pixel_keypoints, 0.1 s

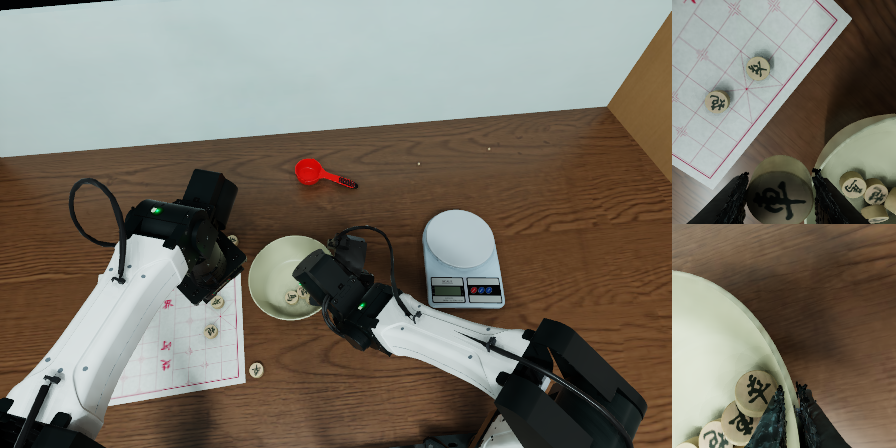R -1 94 767, -14 -19 97, 98 14 16, 7. L -199 94 686, -9 36 93, 68 -66 32, 25. Camera 813, -2 -50 -87

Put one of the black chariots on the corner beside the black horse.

R509610500494573501504576499 L347578497375593495355616498
